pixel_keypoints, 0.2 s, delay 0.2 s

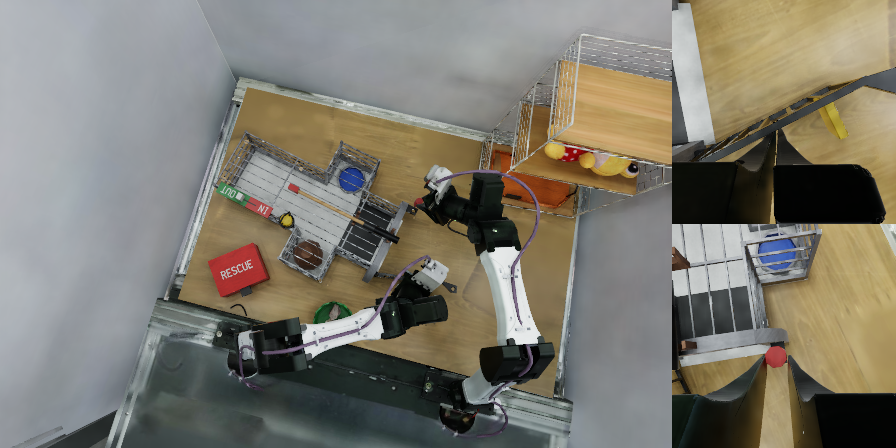R 222 -55 962, -66 -34 67, 58 -80 17, 18. L 208 161 1023, 41 -43 81, 82 56 -11, 0. Camera 1117, 0 -19 -98

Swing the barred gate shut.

R627491500584473502587463498 L565611509570560502563557500
